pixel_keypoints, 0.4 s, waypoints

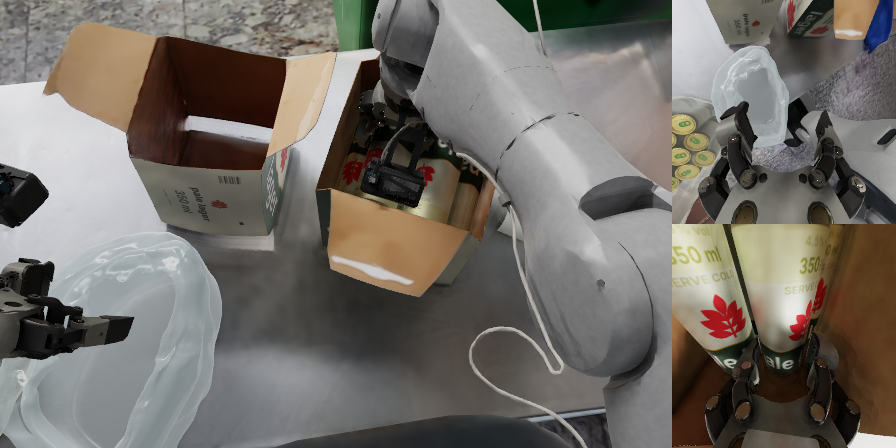R 75 -110 868, -7 33 94, -95 -30 4, 64. L -223 76 592, 45 2 89, 86 23 -45, 87. Camera 912, 0 -35 -94

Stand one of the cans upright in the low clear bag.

R573305492586390493528363493 L131650500292654502211604499
